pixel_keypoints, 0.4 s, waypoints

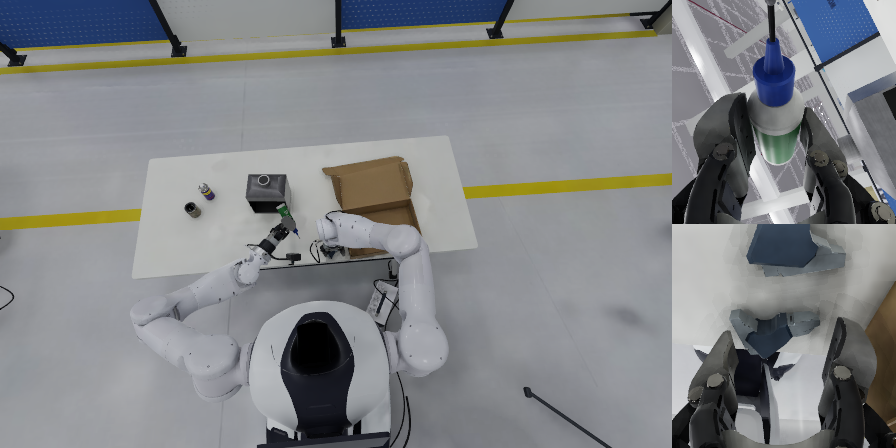R -9 121 1376, 2 44 90, 97 -22 9, 70. L -177 -12 1218, 58 -74 33, -44 6 89, 36. Camera 1335, -1 -38 -93

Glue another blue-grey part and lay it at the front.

R498517453491540456508530458 L433531500452496495455495505
